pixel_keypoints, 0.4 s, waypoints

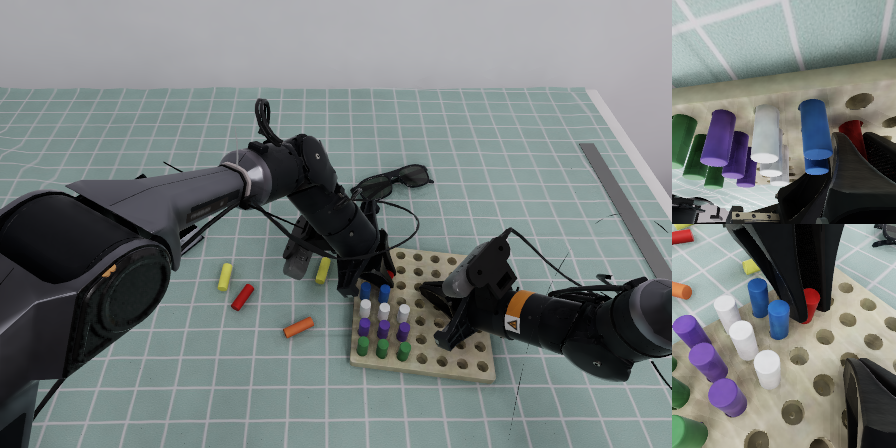R 131 93 607, -62 -10 78, 69 -55 47, 0. L 67 72 609, 52 63 58, 25 -76 61, 12. Camera 554, 2 -63 -78

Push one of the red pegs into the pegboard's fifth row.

R674635501591611503598597503 L491500522545570501542587513
